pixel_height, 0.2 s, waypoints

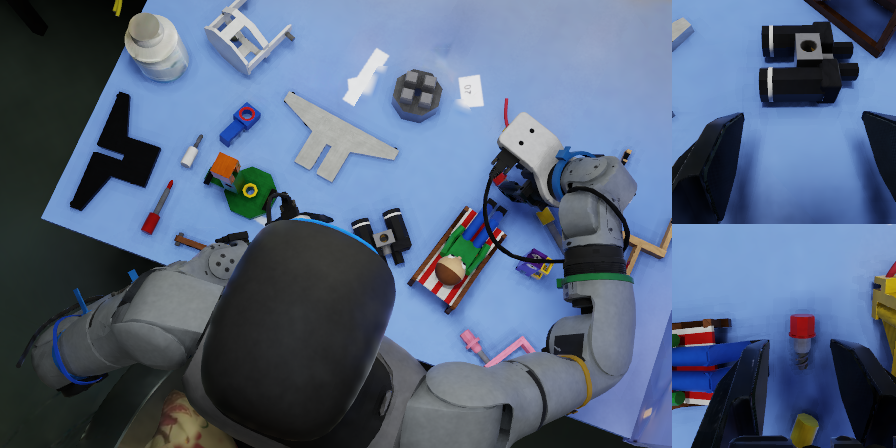R 229 950 274, -37 88 30, 66 2 75, 35. L -4 972 187, 83 50 26, 30 0 -95, 66. Camera 1008, 0 98 22, 100 0 0

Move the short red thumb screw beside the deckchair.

R506177037500501499499 L334247037500500500501
